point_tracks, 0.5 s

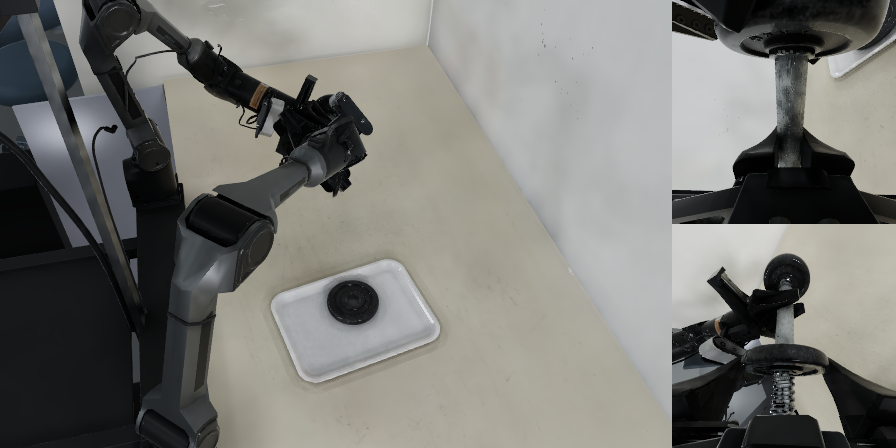R -53 -127 1176, -28 -6 96, 63 74 23, 100. L -13 -169 1256, 89 45 1, -38 74 55, 22. Camera 994, 0 -69 -73
0: (323.7, 148.1, 1.061)
1: (283.4, 124.9, 1.162)
2: (327.0, 177.5, 1.190)
10: (271.8, 104.3, 1.255)
11: (324.8, 142.7, 1.268)
12: (333.4, 124.3, 1.245)

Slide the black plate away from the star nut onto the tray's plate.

0: (325.3, 146.7, 1.062)
1: (294.3, 133.6, 1.169)
2: (321.6, 165.7, 1.185)
10: (271.6, 104.5, 1.255)
11: (326.8, 138.1, 1.261)
12: (330.9, 129.3, 1.250)
